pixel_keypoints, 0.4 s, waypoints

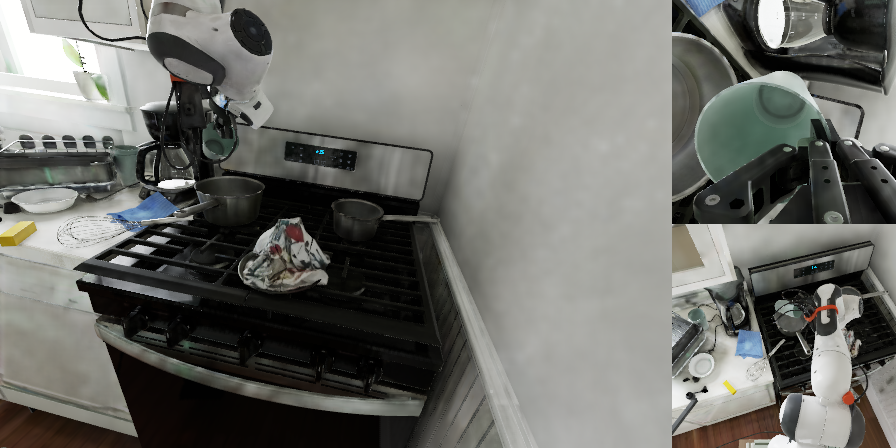R -308 -256 705, -53 11 84, -18 -98 2, 4. Camera 412, 12 -90 -43

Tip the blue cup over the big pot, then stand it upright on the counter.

R385295531381357512381350519
